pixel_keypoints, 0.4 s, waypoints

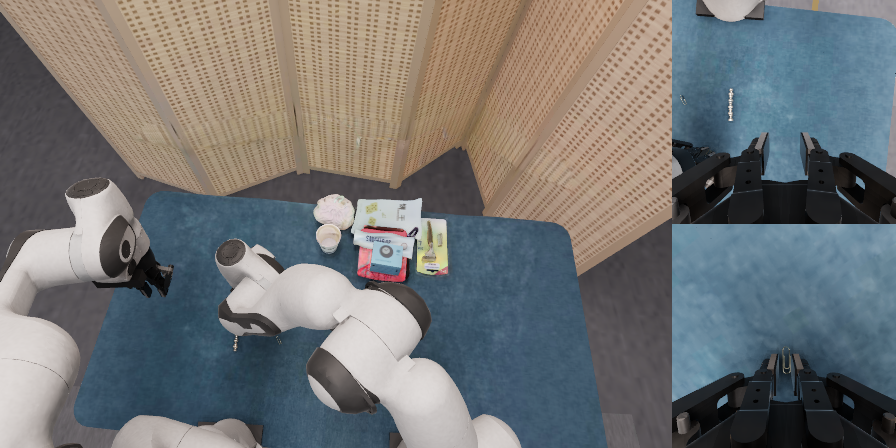R -235 209 1198, 0 45 90, 81 53 -27, 13. L -424 154 943, 2 67 74, -100 3 0, 29. Camera 1185, 0 -45 -90

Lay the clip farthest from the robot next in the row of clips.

R413586485418601485424608488 L300552500
